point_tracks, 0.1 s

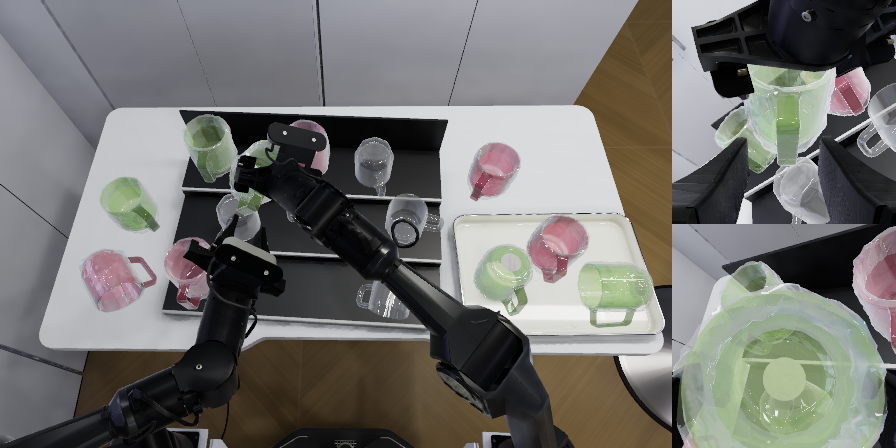R -111 -86 749, -44 -33 83, 86 11 50, 86. L -132 10 676, 5 -74 67, 81 43 41, 39. Camera 881, -2 -46 -89
0: (295.5, 191.0, 0.649)
1: (237.1, 165.3, 0.722)
2: (297.5, 176.5, 0.775)
10: (229.9, 299.8, 0.595)
11: (263.8, 239.0, 0.688)
12: (228.4, 222.2, 0.664)

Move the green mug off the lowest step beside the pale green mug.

0: (295.2, 190.3, 0.648)
1: (248.2, 165.7, 0.730)
2: (285.2, 172.1, 0.763)
10: (231.8, 301.0, 0.599)
11: (264.8, 240.3, 0.692)
12: (230.0, 223.5, 0.667)
